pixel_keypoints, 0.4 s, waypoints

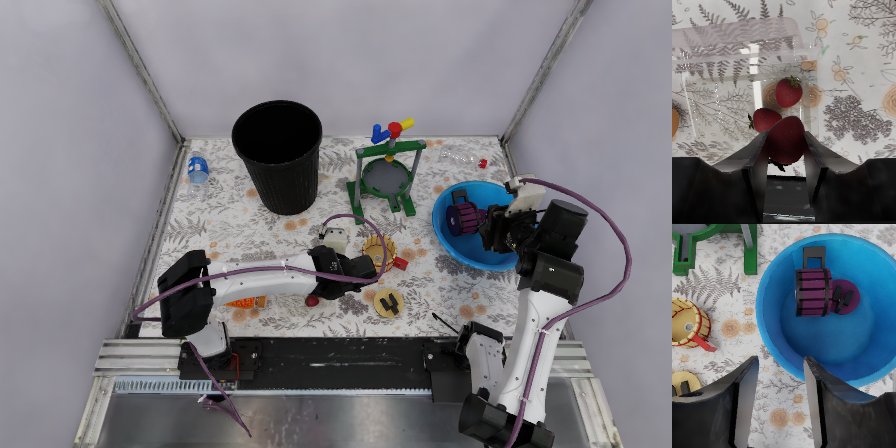R 339 6 792, -14 -46 87, 99 -15 8, 39. L -31 150 906, -10 -4 99, 99 8 10, 27. Camera 961, -1 -51 -86

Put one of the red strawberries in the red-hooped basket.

R685548500639507500667501500 L528573509532556506517553510
